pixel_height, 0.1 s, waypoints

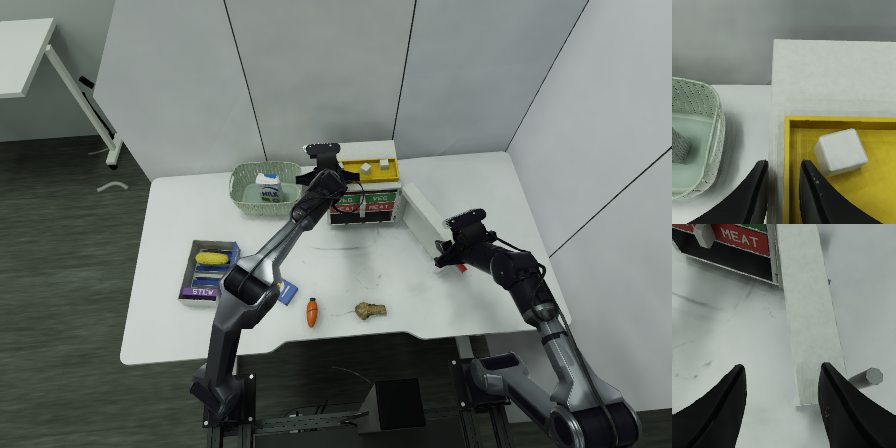R 243 808 395, -29 74 61, 90 1 43, 41. L -37 818 598, -3 72 69, 100 0 5, 17. Camera 1038, -2 88 48, 100 2 0

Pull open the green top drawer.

R437236233500500500499 L327173241501500499501
